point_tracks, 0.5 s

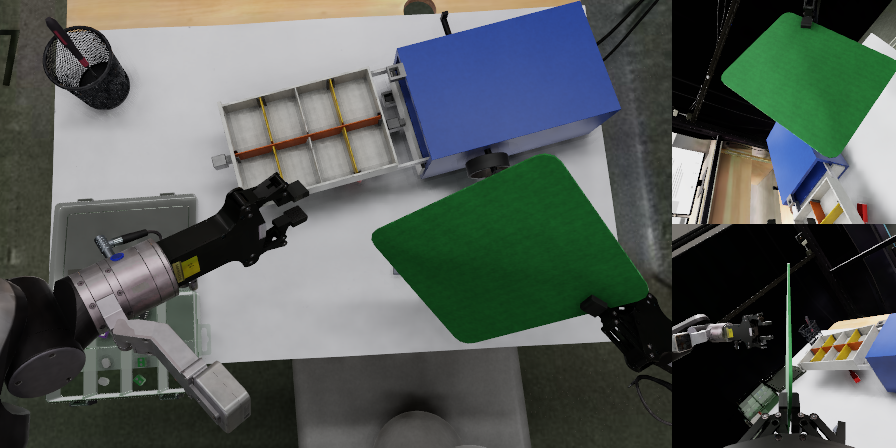R 260 79 586, -86 -50 1, 36 -61 71, 2. L -45 -18 583, 80 -41 43, -8 65 76, 29. Camera 816, 0 -17 -98
0: (699.3, 363.5, 0.585)
1: (594.8, 311.0, 0.578)
2: (595.8, 295.4, 0.594)
10: (181.0, 259.1, 0.531)
11: (290.7, 222.3, 0.602)
12: (291.6, 189.3, 0.565)

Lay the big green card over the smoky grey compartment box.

0: (687.5, 295.6, 0.563)
1: (565.5, 261.5, 0.567)
2: (571.8, 242.3, 0.569)
10: (189.6, 255.1, 0.532)
11: (298.8, 218.3, 0.601)
12: (300.0, 186.4, 0.565)
